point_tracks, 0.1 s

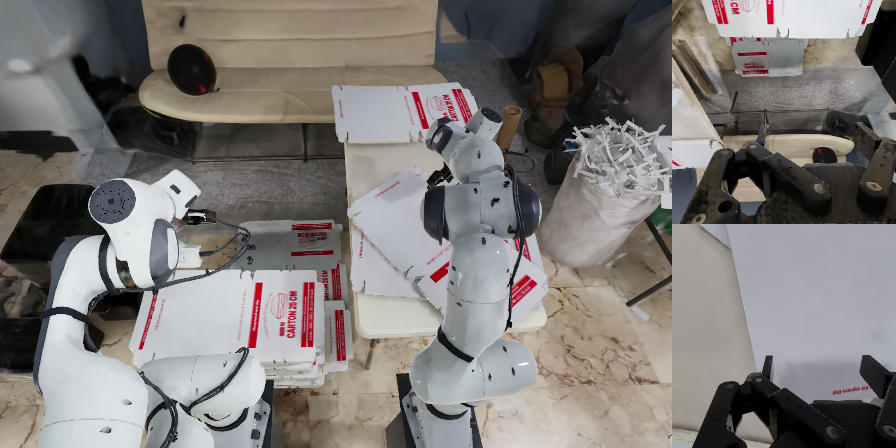R 361 -136 1349, -21 49 84, -82 38 -43, 88. L -349 -9 908, -5 7 100, -100 3 -6, 88. Camera 1152, 1 -57 -82
0: (454.2, 164.3, 1.248)
1: (448.7, 180.5, 1.372)
2: (427.1, 190.6, 1.326)
10: (170.1, 215.6, 0.788)
11: (166.1, 221.0, 0.905)
12: (212.3, 219.8, 0.911)

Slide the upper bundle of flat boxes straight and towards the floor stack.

0: (452.6, 162.1, 1.277)
1: (446.8, 178.7, 1.401)
2: (426.4, 188.8, 1.352)
